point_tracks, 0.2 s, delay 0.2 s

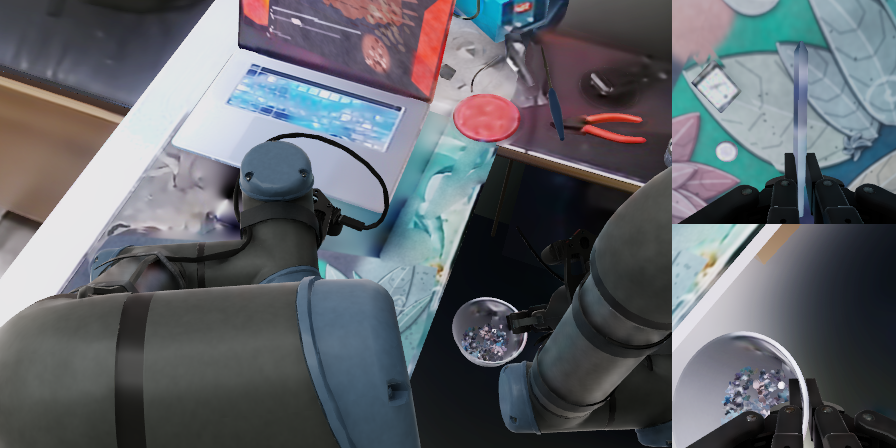R 254 137 1162, -40 19 90, 90 -10 42, 6. L -68 130 1101, -2 60 80, 90 35 -24, 8. Camera 982, 0 -61 -79
0: (573.5, 313.6, 1.054)
1: (509.8, 323.1, 1.157)
2: (524.7, 320.2, 1.167)
10: (281.5, 272.0, 1.005)
11: (294.0, 326.2, 1.098)
12: (274.9, 318.0, 1.105)

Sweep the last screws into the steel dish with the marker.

0: (584.9, 280.3, 0.997)
1: (518.6, 292.7, 1.100)
2: (530.7, 290.6, 1.108)
10: (281.5, 278.5, 1.016)
11: (300.0, 334.3, 1.106)
12: (269.1, 321.0, 1.118)
